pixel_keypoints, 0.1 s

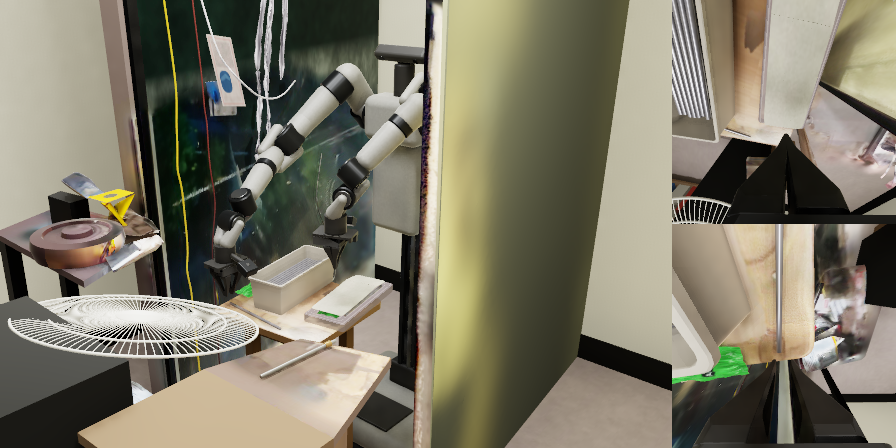R -288 180 1866, 2 94 33, -68 26 -69, 17. L -1 103 1772, 0 94 35, 94 12 -32, 0. Camera 853, 0 -94 -34

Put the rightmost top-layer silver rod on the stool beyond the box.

R390541502401598503388607500 L499494500503561500496560500
